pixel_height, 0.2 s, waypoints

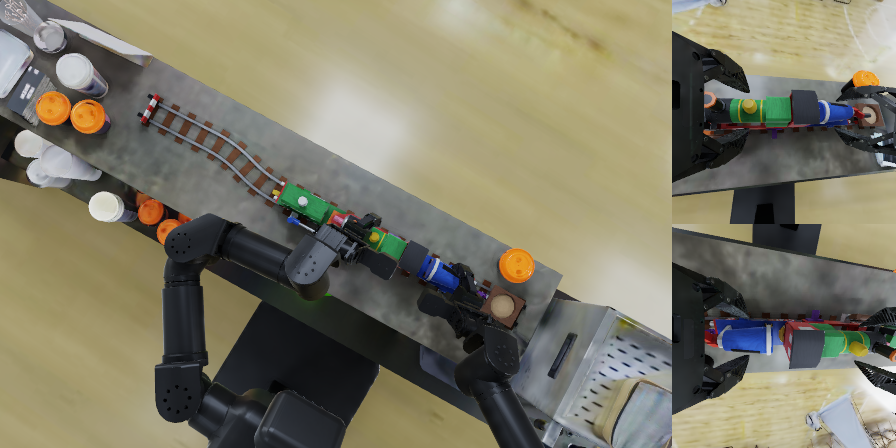R 283 1349 -40, -8 90 42, 42 -35 84, 71. L 85 1316 65, 35 93 9, -46 26 -85, 70. Camera 1438, 0 100 8, 100 0 0

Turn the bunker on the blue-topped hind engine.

R447278091485500507501 L370238122500500500500
